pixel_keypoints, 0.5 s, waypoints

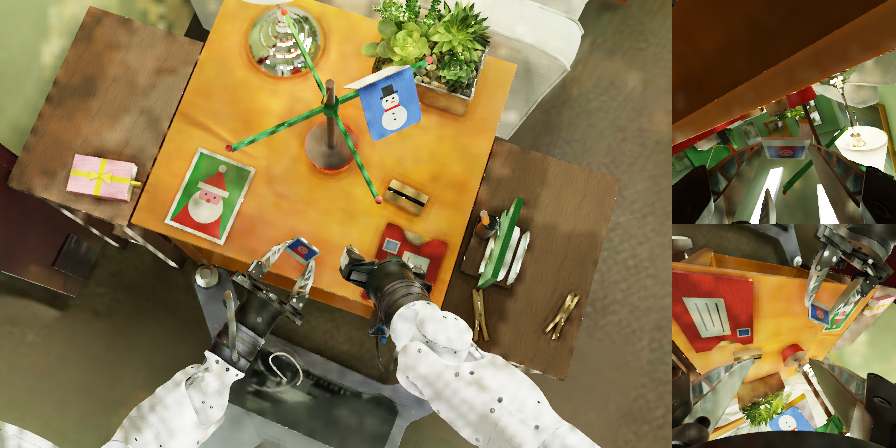R 62 45 1208, -24 -42 87, -90 -23 -36, 81. L -72 59 1295, 54 -81 20, -77 -58 -27, 53. Camera 1336, 0 -22 -98

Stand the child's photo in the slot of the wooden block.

R478583515495564516452517525 L423633500453542504467557496
